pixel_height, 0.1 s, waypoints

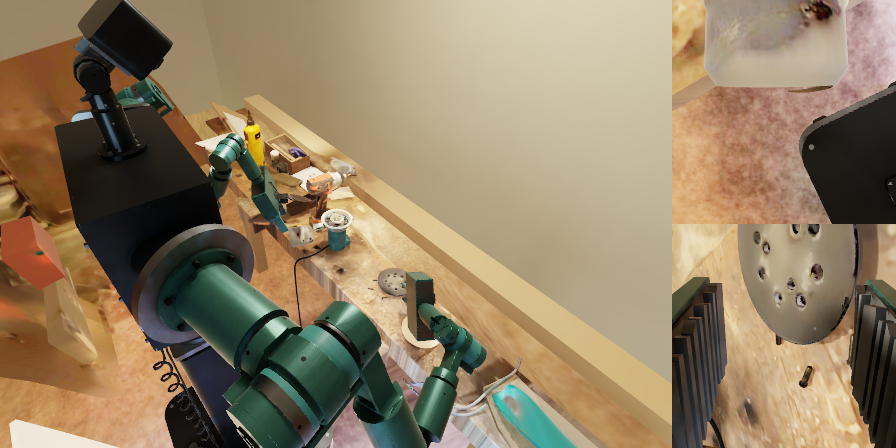R 203 806 636, -6 59 80, 5 80 -59, 33. L -170 732 867, 33 94 5, 17 -1 -99, 80. Camera 894, 0 65 76, 100 0 0

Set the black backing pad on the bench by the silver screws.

R409293100500500501499 L283220161500499500501
